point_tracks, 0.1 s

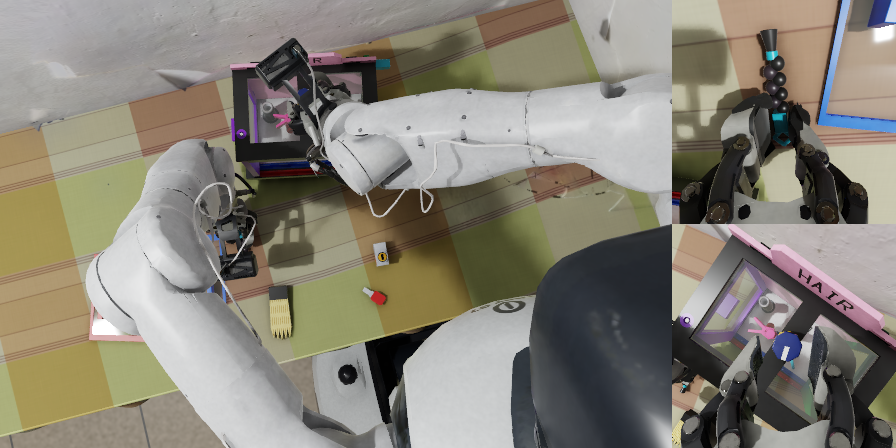R -49 -198 975, -40 -43 81, 78 -63 5, 44. L -182 22 1172, 12 40 91, -98 17 6, 13. Camera 1185, -1 -8 -100
0: (335.4, 120.4, 0.878)
1: (288.5, 109.9, 0.973)
2: (320.3, 84.6, 0.977)
10: (220.7, 208.4, 1.063)
11: (230.5, 237.1, 1.173)
12: (247.9, 234.2, 1.171)

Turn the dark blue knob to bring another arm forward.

0: (336.5, 119.5, 0.879)
1: (289.5, 109.3, 0.974)
2: (321.5, 83.7, 0.977)
10: (220.7, 208.4, 1.063)
11: (234.0, 236.5, 1.172)
12: (244.4, 234.8, 1.171)
